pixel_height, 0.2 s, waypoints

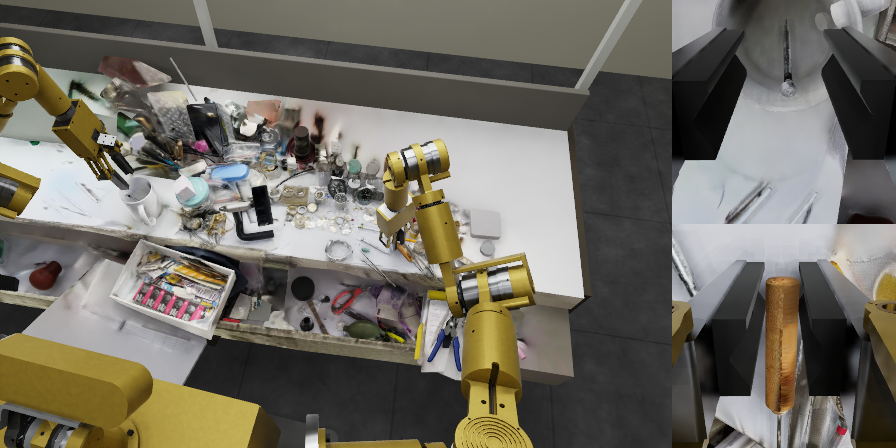R 155 1080 571, 12 99 11, 78 -16 61, 14. L -518 950 684, 16 99 0, -4 0 -100, 33. Camera 1099, 0 87 50, 100 0 0

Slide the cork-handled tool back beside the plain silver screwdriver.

R394240020500499500493 L125177149500500500501
